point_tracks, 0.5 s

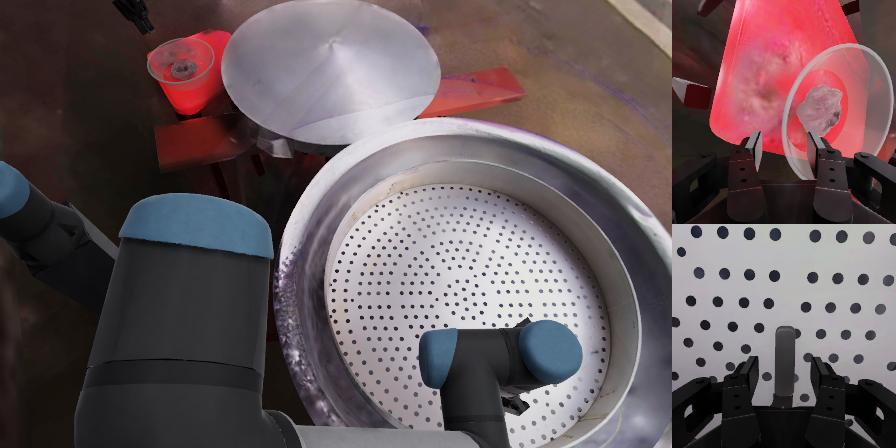R 272 296 780, 0 48 88, 54 74 -40, 43. L -537 -555 1174, 38 66 65, 72 23 -65, 37. Camera 864, 0 -48 -88
0: (504.3, 371.7, 0.675)
1: (470.3, 367.7, 0.793)
2: (493.1, 397.6, 0.768)
10: (114.4, -17.4, 1.096)
11: (149.7, 25.9, 1.155)
12: (141.1, 27.5, 1.192)

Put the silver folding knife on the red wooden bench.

0: (503.2, 371.9, 0.678)
1: (476.9, 377.8, 0.788)
2: (484.3, 387.5, 0.780)
10: (114.5, -17.5, 1.096)
11: (149.7, 25.9, 1.155)
12: (141.1, 27.5, 1.192)
